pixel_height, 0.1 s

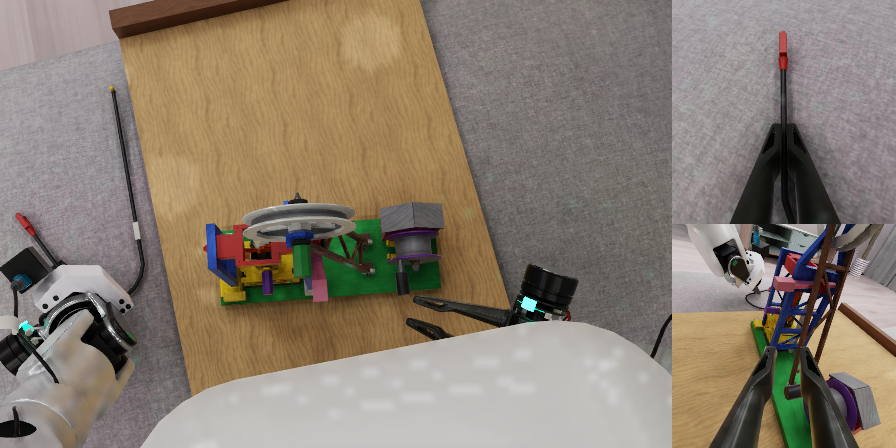R 78 645 49, -93 15 35, 29 -32 90, 15. L -301 779 105, -48 67 57, 77 1 64, 4. Camera 781, 0 98 20, 100 0 0

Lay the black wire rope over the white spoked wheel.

R408318134505496500501 L060271002500500500496
